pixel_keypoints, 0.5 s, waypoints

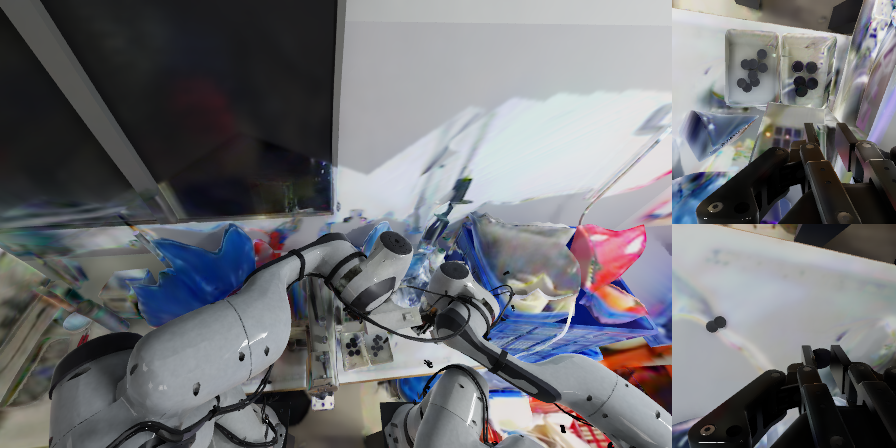R 293 370 919, -4 74 67, -95 19 -27, 19. L 82 273 772, -11 70 71, -96 11 -26, 22. Camera 1065, 3 -65 -76

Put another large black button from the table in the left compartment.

R554641452549671446542671454 L514569373498616375518612378
